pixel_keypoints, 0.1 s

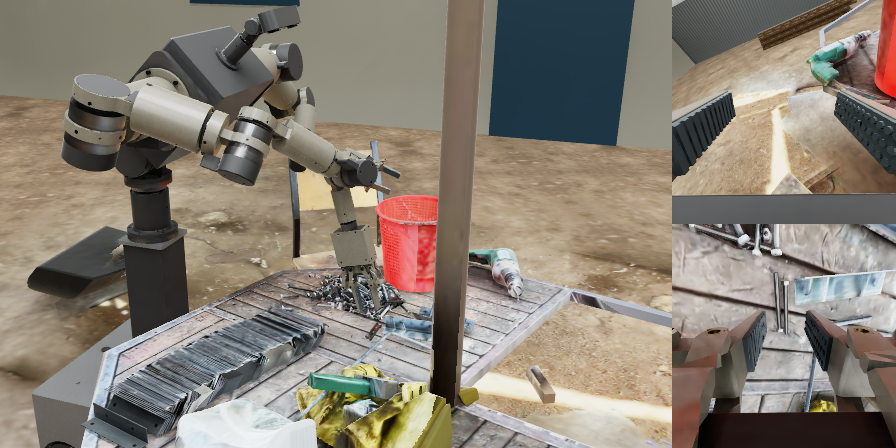R 73 182 1774, 23 94 24, 89 -11 -44, 33. L 176 -119 2312, 89 42 -16, -40 60 -69, 76. Camera 852, 0 -94 -34

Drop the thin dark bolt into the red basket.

R519541499519615499543611498
